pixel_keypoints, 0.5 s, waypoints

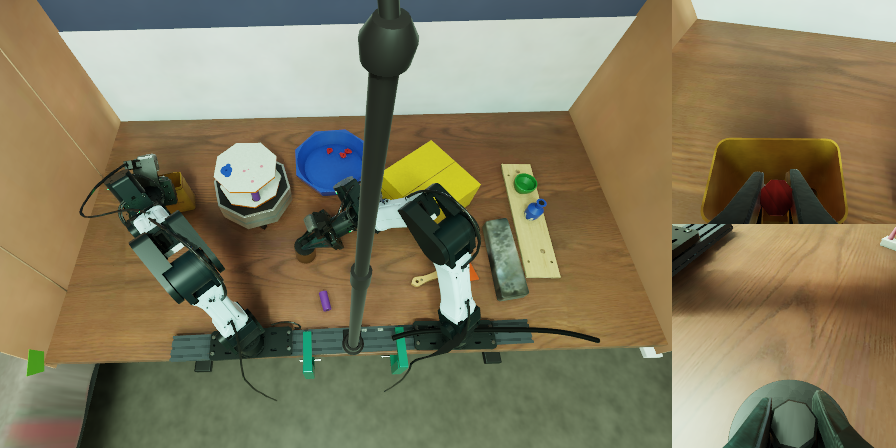R -82 51 1013, -85 48 22, -35 -83 43, 19. L -467 -115 1008, -19 -51 84, 98 -17 12, 12. Camera 992, 0 -47 -88

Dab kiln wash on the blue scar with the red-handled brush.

R510498506473535512470525504 L317467508331436507323438509
